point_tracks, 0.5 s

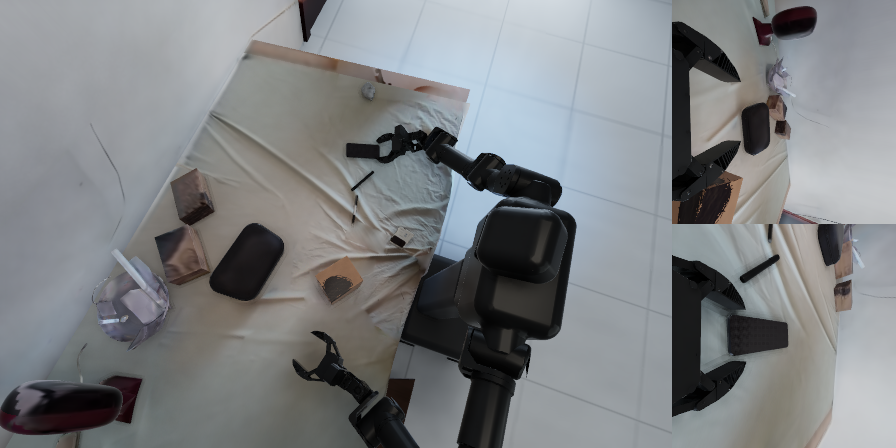R 186 -342 1607, -83 11 55, 7 -95 30, 87. L -113 379 1082, -78 -42 46, 57 -79 25, 92. Camera 1449, 0 -29 -96
0: (399.2, 145.1, 1.541)
1: (375.1, 161.3, 1.592)
2: (376.0, 141.1, 1.623)
10: (329.8, 367.0, 1.027)
11: (310.8, 328.5, 1.096)
12: (289.8, 359.5, 1.068)

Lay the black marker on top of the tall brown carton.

0: (396.5, 142.6, 1.496)
1: (376.0, 163.8, 1.553)
2: (372.0, 143.7, 1.580)
10: (329.8, 367.1, 1.027)
11: (310.8, 328.6, 1.096)
12: (289.8, 359.5, 1.068)
